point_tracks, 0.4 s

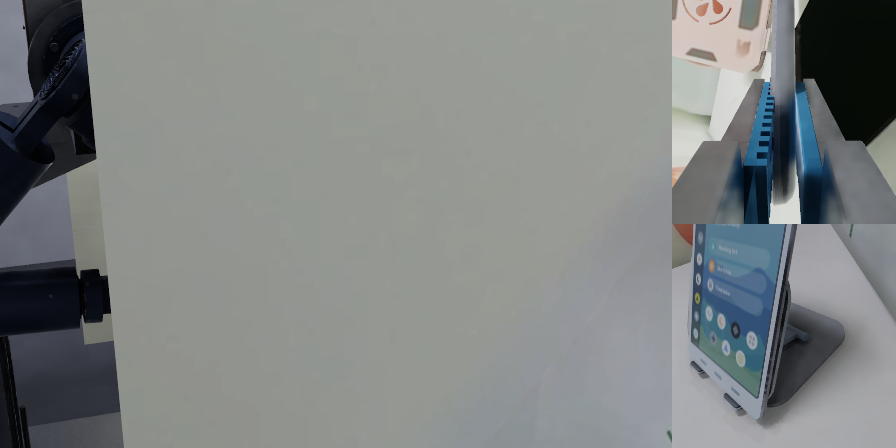R 72 153 1244, 90 22 39, 18 62 -76, 92. L -146 -64 1948, 92 31 25, -32 95 -1, 7. Camera 742, 0 -93 -37
0: (306.9, 328.7, 1.197)
1: (383.8, 314.7, 1.286)
2: (403.6, 378.2, 1.201)
10: (204.5, 171.8, 1.918)
11: (260.1, 197.9, 1.948)
12: (264.4, 184.9, 1.948)

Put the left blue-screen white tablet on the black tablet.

0: (307.3, 327.9, 1.195)
1: (384.3, 313.8, 1.284)
2: (404.2, 377.4, 1.199)
10: (204.4, 174.1, 1.922)
11: (258.1, 205.1, 1.952)
12: (265.6, 183.6, 1.953)
